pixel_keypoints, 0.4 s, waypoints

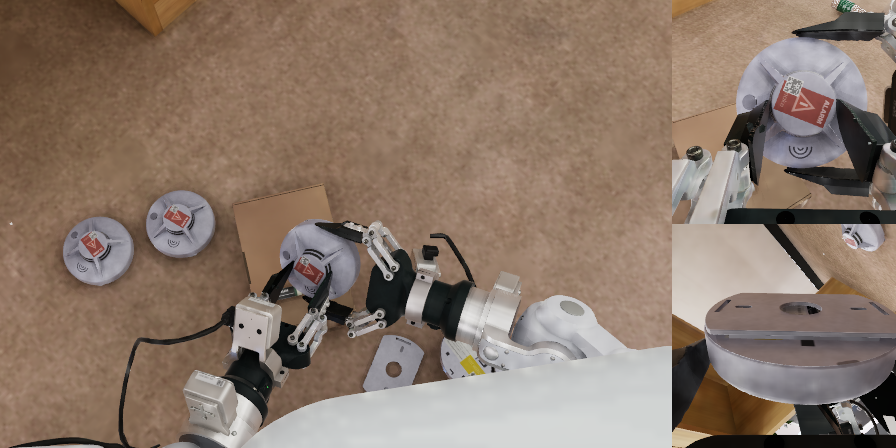R -31 43 1007, -92 -28 26, -14 88 46, 97. L -31 58 989, 39 -66 64, 92 28 -28, 46. Camera 1192, 0 -30 -95

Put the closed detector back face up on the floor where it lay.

R601616493511499494497634496 L427694499482579506465571493
